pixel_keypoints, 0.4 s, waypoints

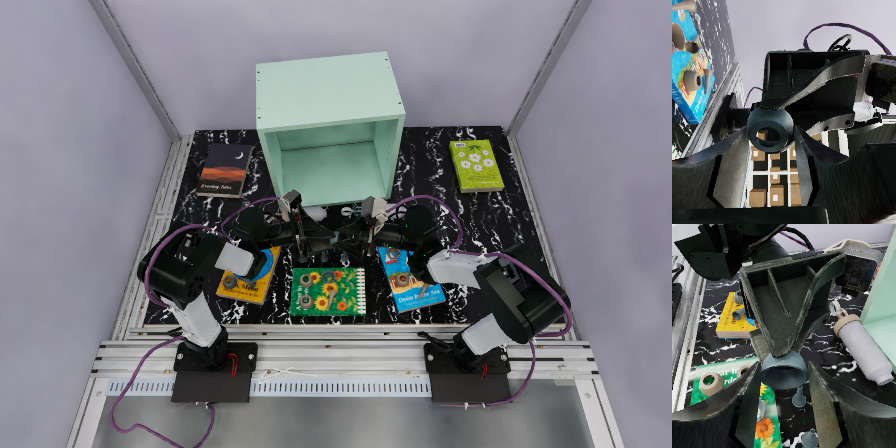R 5 32 881, -98 -13 12, 17 -84 51, 37. L -10 37 890, 98 -18 8, -2 -51 -86, 37. Camera 957, -2 -51 -86

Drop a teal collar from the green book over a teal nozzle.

R551529499499540494505500504 L448535504496515513496527499
